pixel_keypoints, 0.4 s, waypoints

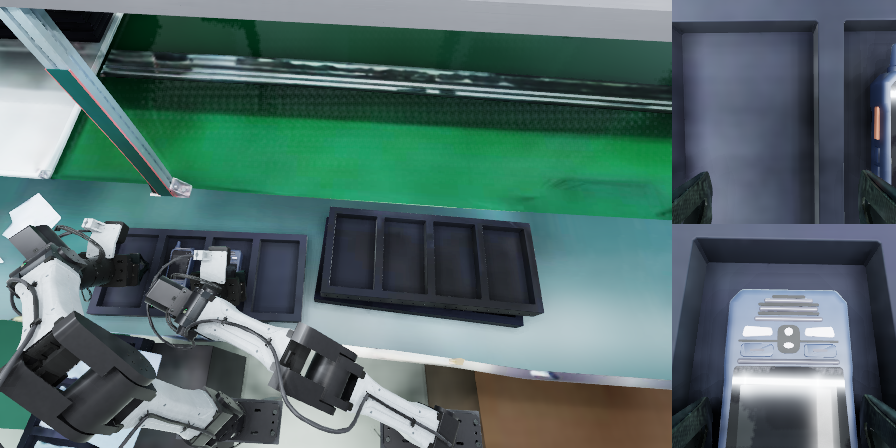R -262 122 839, 0 -30 95, 100 1 0, 72. L -470 94 785, 1 1 100, 100 3 -1, 73. Camera 837, 2 -42 -91

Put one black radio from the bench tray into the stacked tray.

R380614526380574521414575520 L256572500312563500274561500
